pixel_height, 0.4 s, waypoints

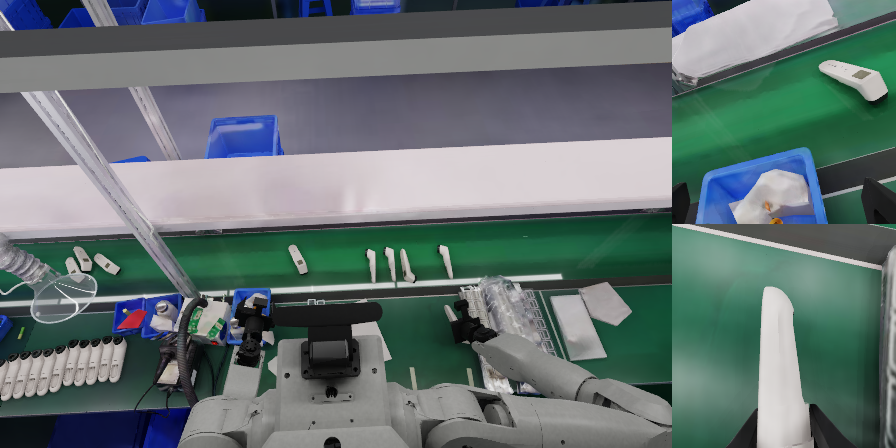R 402 1351 492, -16 80 58, 96 0 28, 24. L -289 1220 523, -3 37 93, 95 30 -9, 89. Camera 1400, -2 82 57, 100 2 0

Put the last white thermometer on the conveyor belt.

R448310052501507501485 L260302182500500500499
